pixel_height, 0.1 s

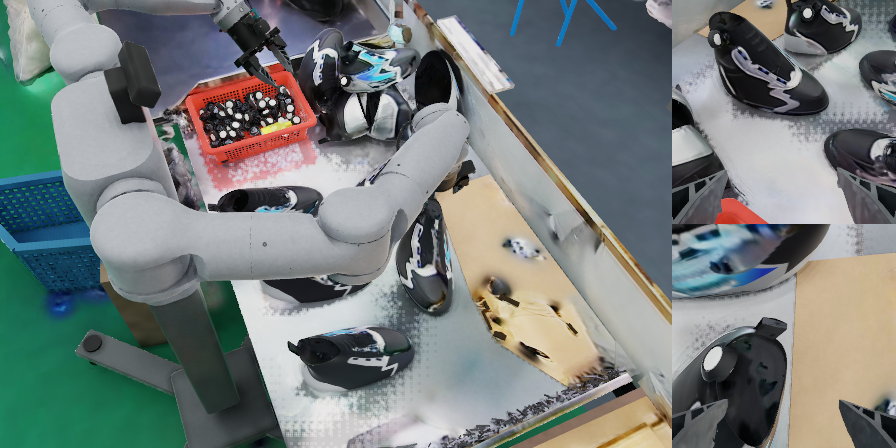R 224 983 792, 17 96 24, 95 -23 22, 57. L -125 903 1074, 63 67 -40, -54 0 -84, 57. Camera 1146, 0 81 59, 100 0 0

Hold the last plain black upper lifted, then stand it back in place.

R436195161505500502501 L281079243500500500501
